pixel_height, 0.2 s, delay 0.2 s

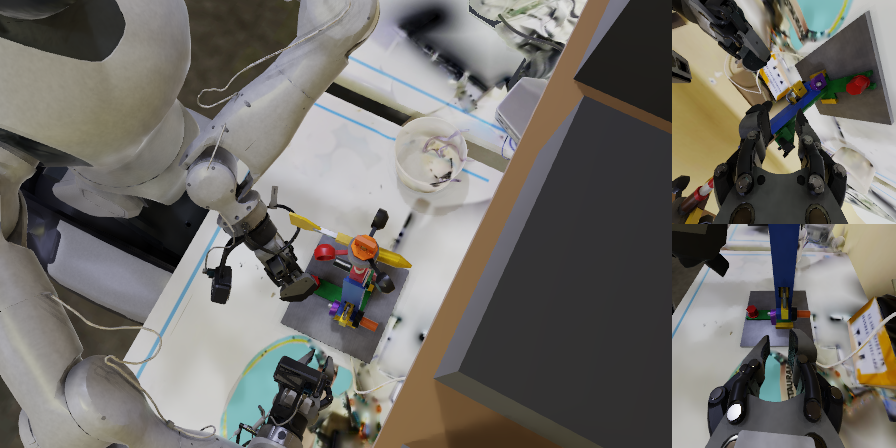R -27 1070 82, 38 37 84, 91 1 -42, 24. L -58 1019 197, 54 61 -59, -15 75 64, 30. Camera 1199, 0 96 29, 100 0 0

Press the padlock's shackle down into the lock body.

R316363135500500500501 L302287180500500500501
